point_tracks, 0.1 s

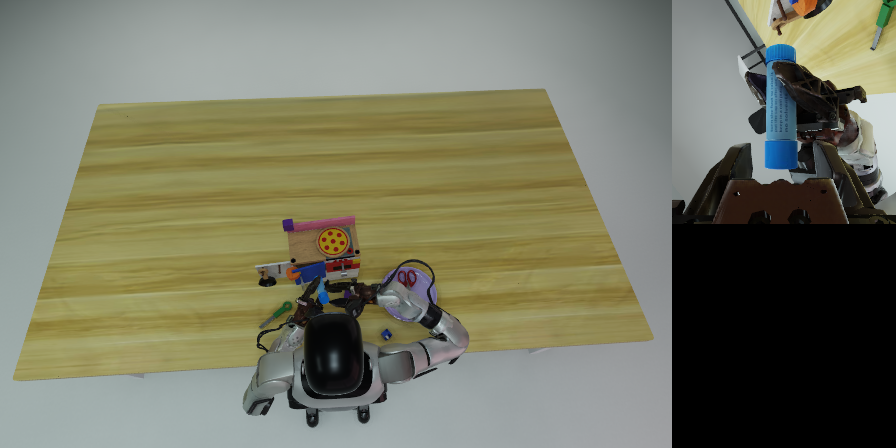R -13 193 1016, -94 8 34, 25 84 49, 43. L -37 162 1062, 49 -87 -2, -79 -44 -43, 22. Camera 1299, -1 -46 -89
0: (374.7, 295.0, 0.975)
1: (328.2, 287.0, 1.001)
2: (334.2, 304.4, 1.032)
10: (301.7, 318.9, 1.064)
11: (316.8, 279.1, 1.053)
12: (328.7, 284.6, 1.071)

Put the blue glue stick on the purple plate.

0: (375.5, 293.8, 0.976)
1: (329.3, 284.8, 1.003)
2: (335.2, 302.5, 1.034)
10: (301.7, 318.9, 1.064)
11: (319.9, 280.6, 1.057)
12: (325.6, 283.3, 1.066)
